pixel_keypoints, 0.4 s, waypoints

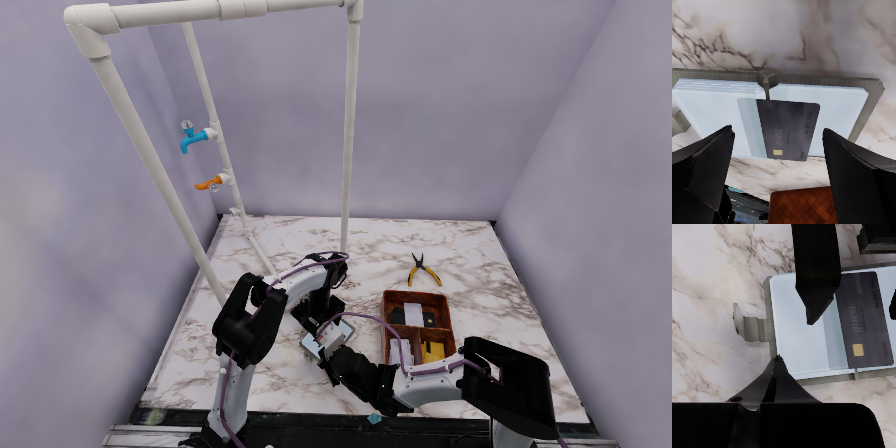R -35 363 768, -63 -10 77, 70 -50 51, 0. L -29 311 836, -8 76 65, 64 -46 62, 68. Camera 834, 1 -71 -71

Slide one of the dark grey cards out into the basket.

R521740512491713517495705516 L493623500501640503479674498
